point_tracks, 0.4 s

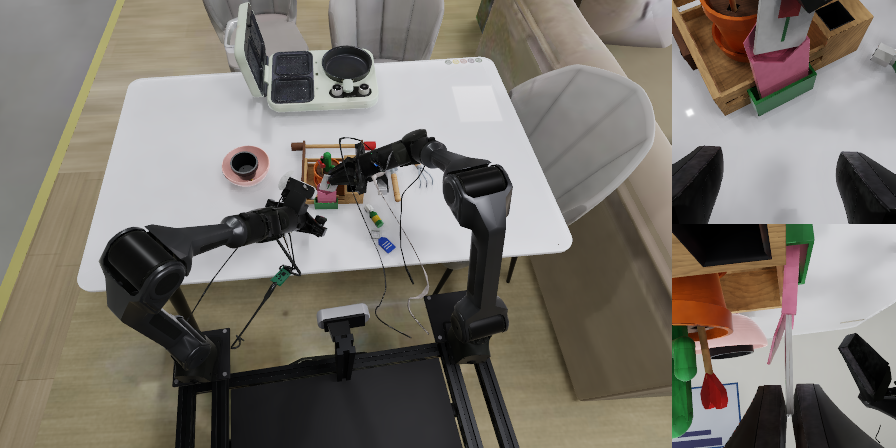R -5 -118 954, -88 27 39, -1 81 -59, 2. L -69 -24 937, 32 -12 94, 86 45 -23, 62. Camera 885, -1 -50 -87
0: (378.2, 160.9, 0.907)
1: (334.1, 173.6, 0.960)
2: (334.0, 180.2, 0.947)
10: (286.7, 219.6, 0.824)
11: (322.2, 221.9, 0.928)
12: (294.2, 207.1, 0.947)

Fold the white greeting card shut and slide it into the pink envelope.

0: (372.2, 156.5, 0.897)
1: (332.1, 174.2, 0.963)
2: (332.0, 180.2, 0.951)
10: (286.7, 219.5, 0.824)
11: (322.2, 221.9, 0.928)
12: (294.2, 207.1, 0.947)
